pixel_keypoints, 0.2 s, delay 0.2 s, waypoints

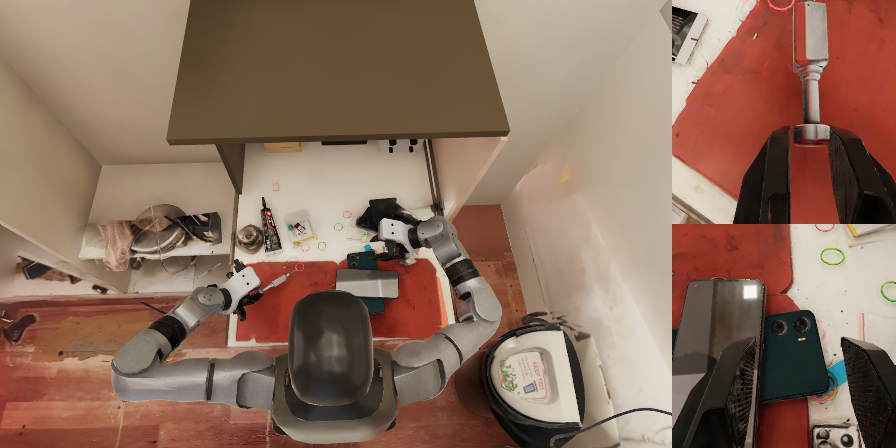R 92 62 958, -77 25 58, 3 -90 43, 40. L -182 161 946, 52 0 86, 54 77 -33, 16. Camera 990, 1 -43 -90

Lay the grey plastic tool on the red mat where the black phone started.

R582521500538558498538520502 L372630531413617531407607526
